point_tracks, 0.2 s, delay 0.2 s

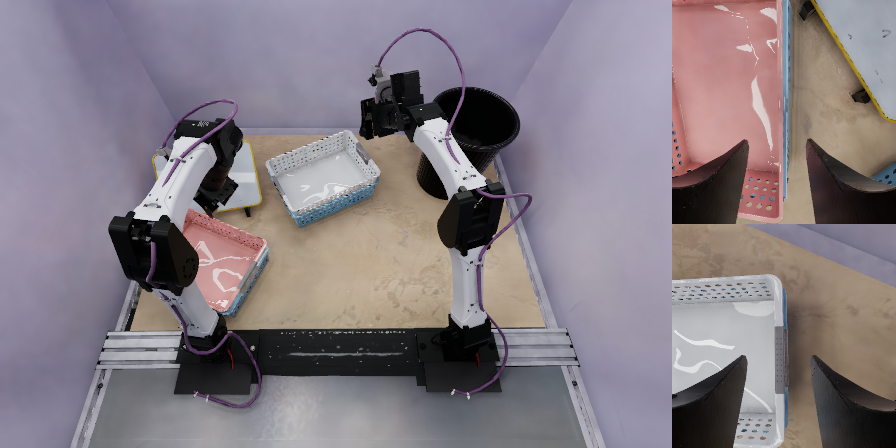R 97 -275 896, -44 -31 85, 88 -33 33, 52. L -310 -43 801, -50 39 77, 41 -68 61, 48. Camera 857, 0 -48 -87
0: (394.4, 131.0, 0.794)
1: (358.9, 131.5, 0.884)
2: (380.1, 125.8, 0.908)
10: (226.5, 184.4, 0.709)
11: (223.9, 199.0, 0.822)
12: (206.8, 216.0, 0.780)

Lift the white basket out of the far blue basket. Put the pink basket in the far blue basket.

0: (391.4, 134.7, 0.808)
1: (356.9, 135.8, 0.898)
2: (377.5, 130.1, 0.922)
10: (226.4, 184.5, 0.708)
11: (223.7, 199.1, 0.821)
12: (206.8, 215.9, 0.780)
